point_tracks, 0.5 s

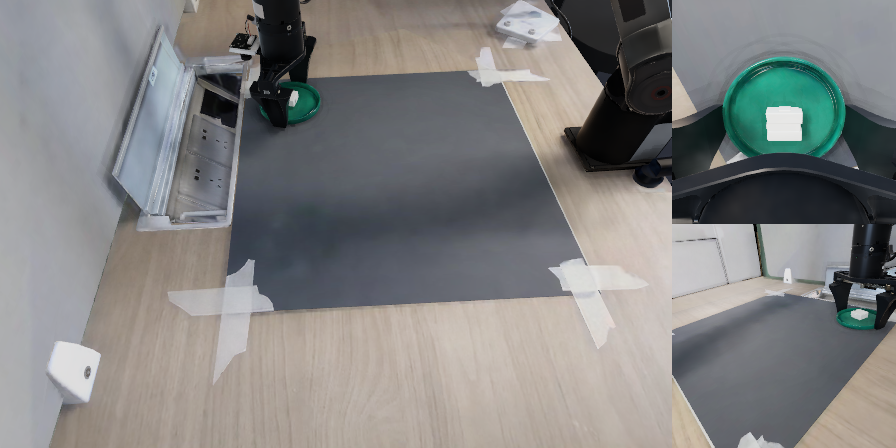R -70 -187 661, 3 59 80, -24 78 -57, 91. Camera 430, -2 -60 -80
0: (278.0, 19.9, 0.565)
1: (299.3, 75.7, 0.693)
2: (276.7, 122.1, 0.630)

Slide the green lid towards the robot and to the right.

0: (334.8, -9.9, 0.575)
1: (349.5, 53.4, 0.698)
2: (323.6, 90.6, 0.644)
